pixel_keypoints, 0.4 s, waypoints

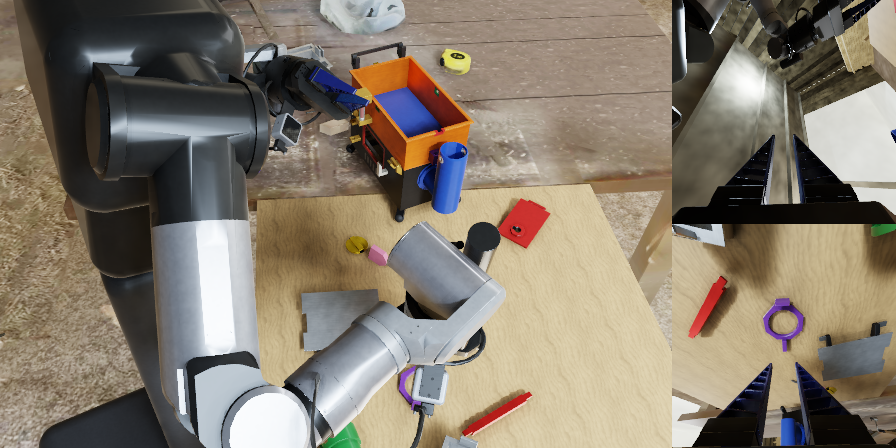R 136 179 970, 5 48 88, -98 -15 14, 35. L 32 -189 986, 51 33 -79, 65 45 61, 28. Camera 895, 0 -69 -73

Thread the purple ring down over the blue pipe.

R598637500608685500575676500 L492261479533284462507270472
